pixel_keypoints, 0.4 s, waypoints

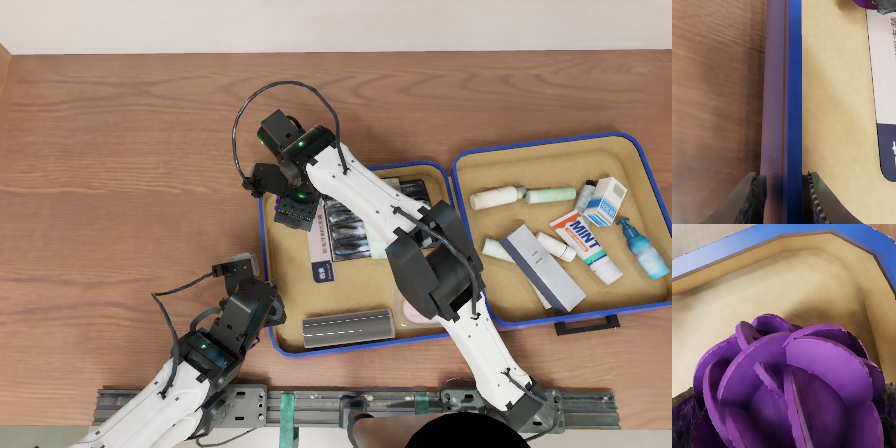R -75 -36 922, -18 30 94, 22 -91 34, 78. L -126 118 885, 18 -35 92, 93 -24 -27, 15. Camera 914, -2 -34 -94

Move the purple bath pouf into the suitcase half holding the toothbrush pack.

R467439514454506514466443511 L410647500439593501426597499
